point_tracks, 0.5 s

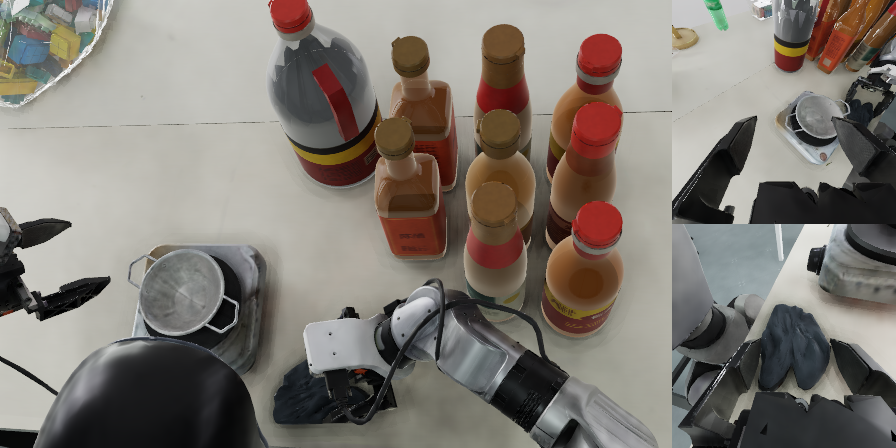R -13 172 839, -65 47 60, -21 -87 46, 73. L -259 29 788, 75 -29 59, 62 63 -48, 81. Camera 840, -19 -39 -90
0: (401.7, 341.5, 0.767)
1: (332.7, 426.4, 0.818)
2: (315.6, 343.3, 0.860)
10: (-43.9, 293.7, 0.717)
11: (103.5, 285.9, 0.763)
12: (57.6, 221.3, 0.812)

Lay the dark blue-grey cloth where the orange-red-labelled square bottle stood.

0: (375.7, 301.8, 0.792)
1: (323.2, 393.8, 0.838)
2: (294.2, 336.6, 0.870)
10: (-43.7, 293.7, 0.717)
11: (103.8, 286.3, 0.763)
12: (57.6, 221.1, 0.812)
